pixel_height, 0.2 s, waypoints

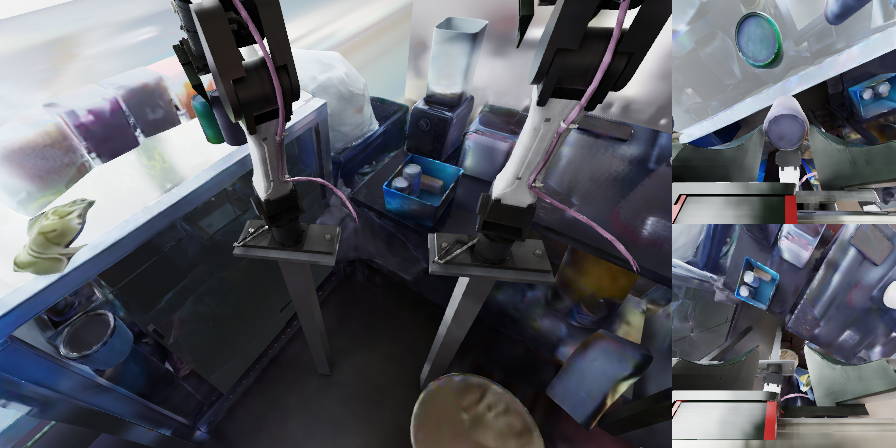R 362 232 648, 9 87 48, 99 -1 -17, 70. L -261 301 651, -20 91 35, 88 0 48, 64. Camera 818, -6 74 67, 100 7 0

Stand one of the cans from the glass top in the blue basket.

R541037586500500500499 L246095513502513495459
